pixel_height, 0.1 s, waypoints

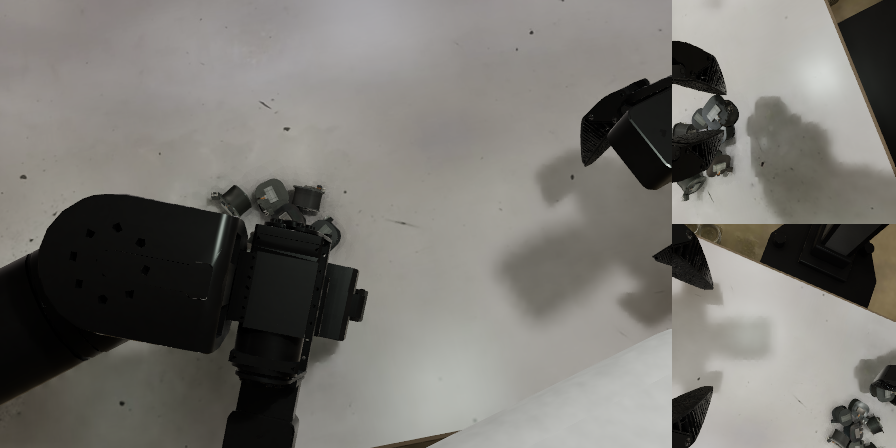R 242 680 235, -22 97 -13, -51 0 86, 92. L -18 751 179, 6 97 22, -98 1 22, 35. Camera 827, 0 95 31, 100 0 0

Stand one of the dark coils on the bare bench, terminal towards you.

R617213147500500500500 L343351067500510499490
